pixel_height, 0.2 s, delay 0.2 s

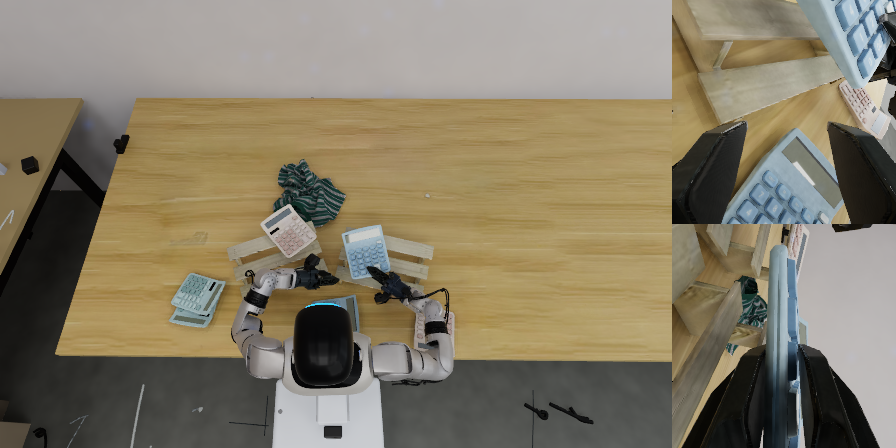R 101 1048 462, -78 6 62, -18 -97 -13, 15. L -14 1080 451, 84 49 23, 52 -61 -60, 46. Camera 1192, 0 86 51, 100 0 0

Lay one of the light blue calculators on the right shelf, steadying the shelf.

R371255154494528512485 L346275092496497509501
